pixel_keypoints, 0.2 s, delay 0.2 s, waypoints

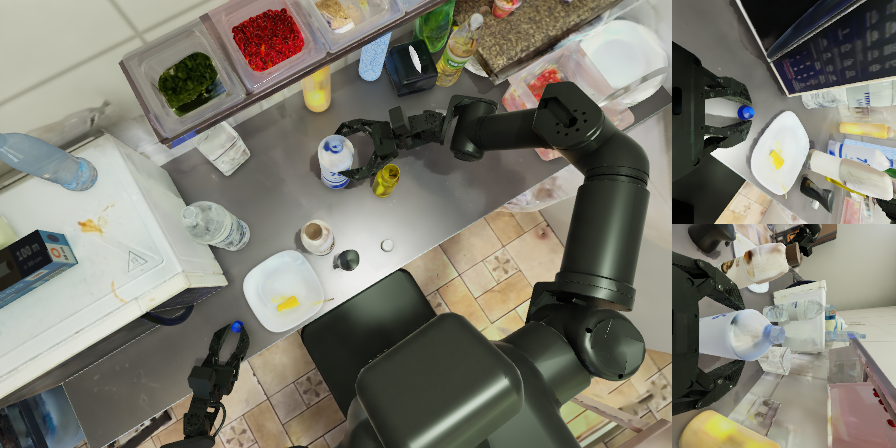R -13 -167 884, -93 22 28, -18 -97 16, 86. L -272 284 955, 12 -64 76, 99 15 -2, 32. Camera 1006, 0 -16 -99

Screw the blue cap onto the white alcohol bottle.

R540381497497426498490375495 L381704429410641430396636435
